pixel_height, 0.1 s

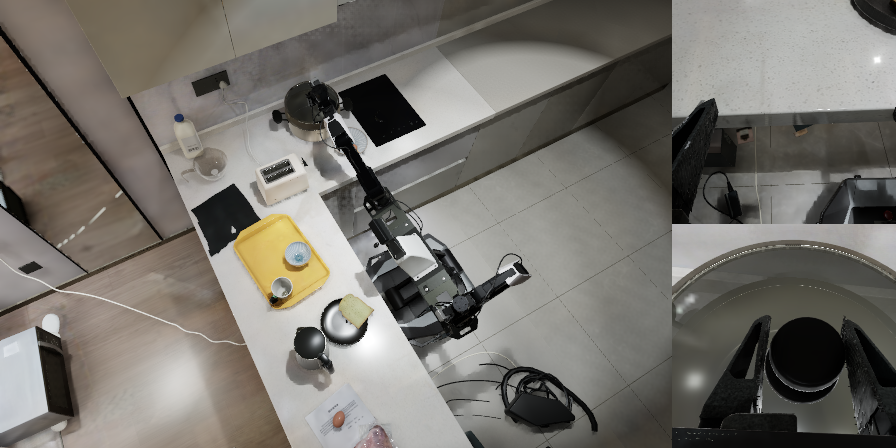R -122 1658 1606, -49 41 77, 84 1 54, 41. L 353 1759 469, -82 40 -41, -44 2 90, 101. Camera 1865, 0 88 47, 100 0 0

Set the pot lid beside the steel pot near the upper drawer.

R312094207500500500459
